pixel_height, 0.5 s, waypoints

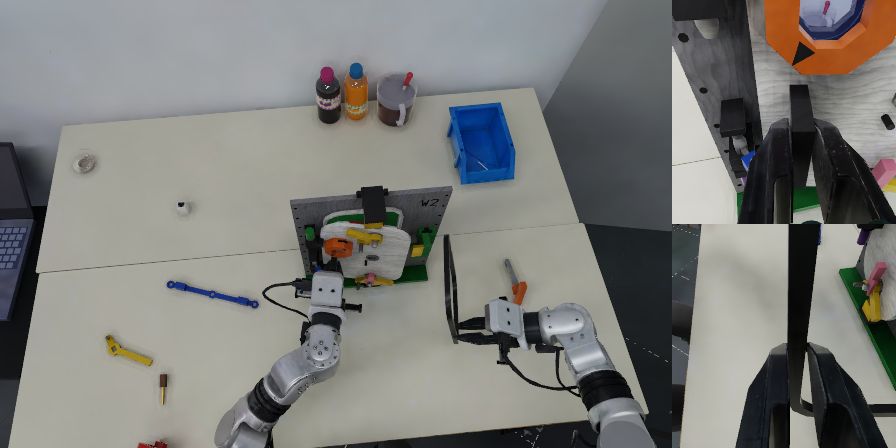R 186 837 208, -87 49 6, 7 0 100, 10. L -23 848 330, 11 26 96, 99 1 -11, 10. Camera 1017, -2 90 44, 100 2 0

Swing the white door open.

R459333180500500500490 L327274168499545500490
